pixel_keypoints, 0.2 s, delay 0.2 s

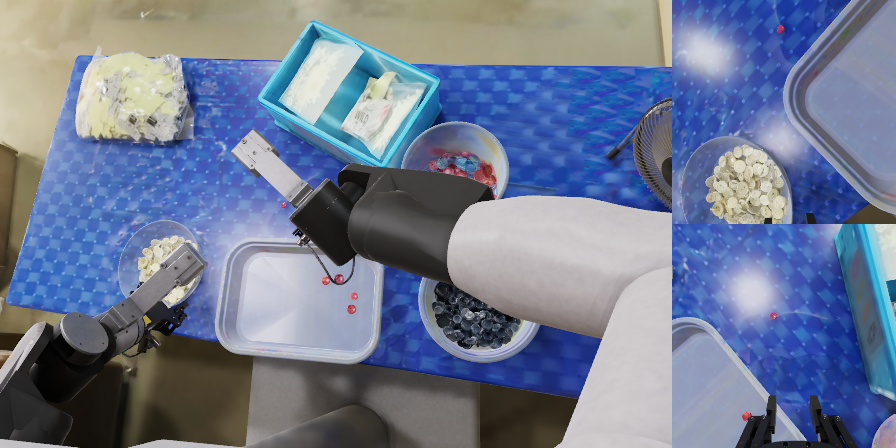R -27 -11 800, -8 -2 100, 72 -70 4, 31. L -266 123 853, 14 -10 99, 68 73 -2, 32. Camera 869, -22 -25 -94

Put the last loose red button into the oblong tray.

R501431488479458488503417489 L300643500349632500326593500
